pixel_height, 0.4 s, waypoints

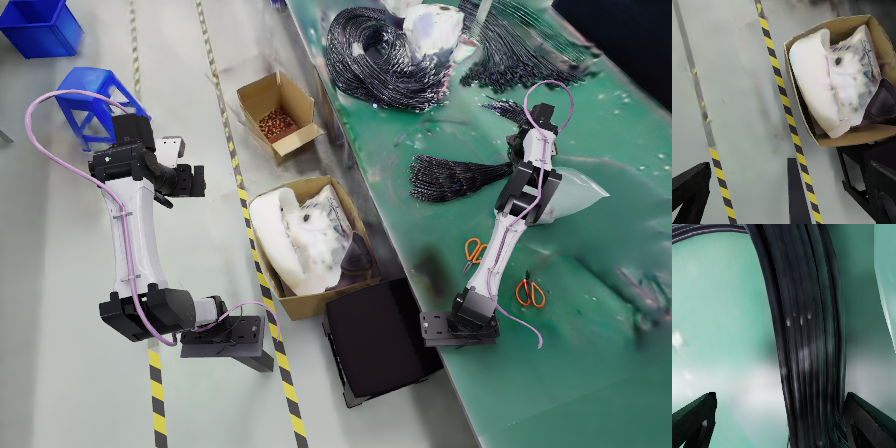R 599 946 743, 27 90 34, 12 32 -94, 72. L -354 682 456, -2 90 44, 100 0 5, 90. Camera 990, 0 88 47, 100 0 0

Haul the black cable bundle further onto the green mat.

R521155116497497500512 L182186308
